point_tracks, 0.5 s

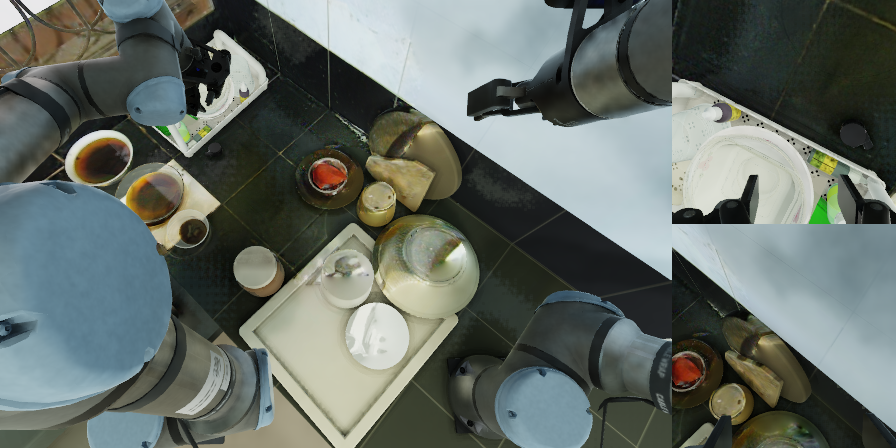R 231 -148 437, 1 -13 99, 100 0 -1, 88. L -297 -288 744, -7 6 100, -27 96 -7, 58. Camera 761, 0 -37 -93
0: (574.0, 86.7, 0.318)
1: (469.3, 112.6, 0.437)
2: (550.7, 112.6, 0.436)
10: (183.7, 68.7, 0.624)
11: (199.4, 112.8, 0.741)
12: (209.8, 80.7, 0.747)

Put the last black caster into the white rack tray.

10: (202.0, 122.9, 0.665)
11: (196.5, 146.0, 0.775)
12: (224.5, 128.5, 0.789)
